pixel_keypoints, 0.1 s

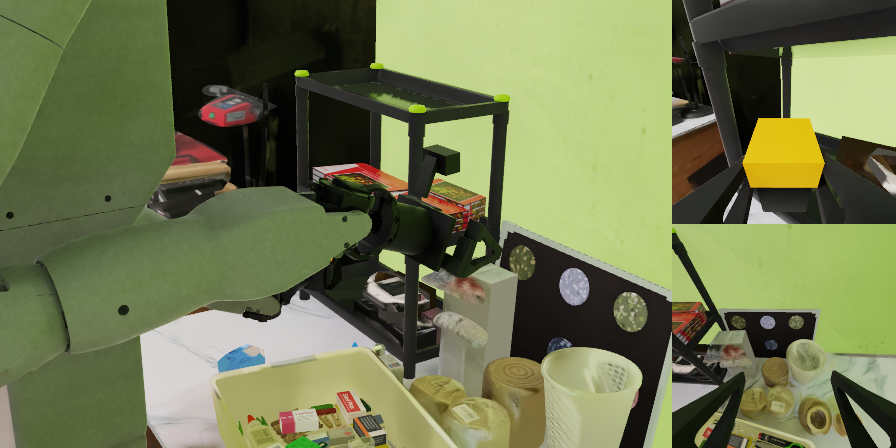R 165 22 1069, 78 15 61, 55 30 -78, 89. L -25 58 1652, 49 -33 81, 87 17 -46, 50. Camera 743, 0 -94 -34

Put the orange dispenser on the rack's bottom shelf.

L466583520510548520484540516
